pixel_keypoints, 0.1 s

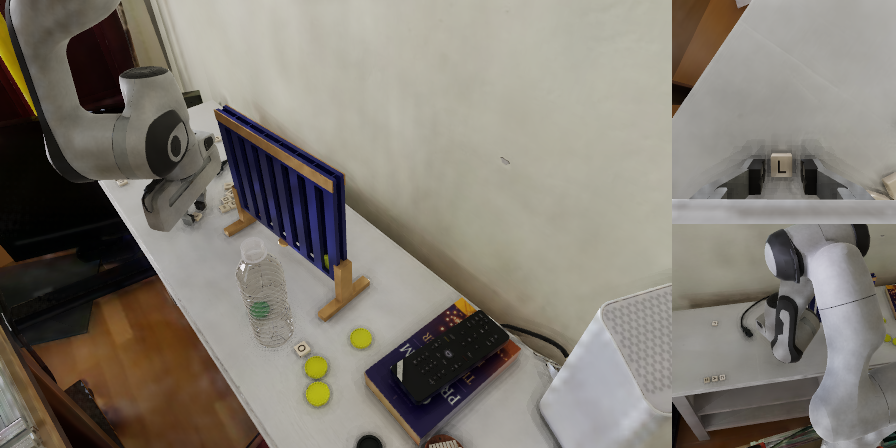R -277 -24 838, 4 72 69, 30 -67 68, 30. Camera 566, -4 -72 -69

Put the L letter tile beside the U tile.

R342410503352498499367470504
